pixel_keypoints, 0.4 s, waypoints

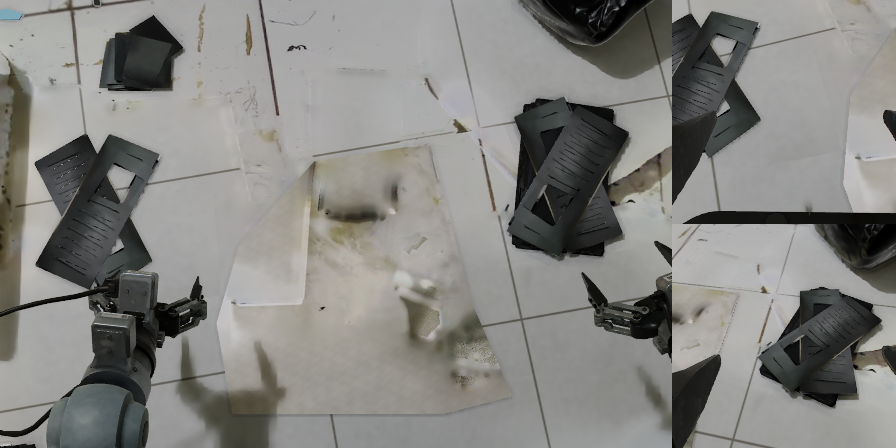R 356 43 1128, -31 -61 73, 92 -38 7, 101. L -233 67 1186, 4 -50 86, 100 8 0, 101. Camera 1331, 0 -21 -98

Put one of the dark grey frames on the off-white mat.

L251506580320504584238479586
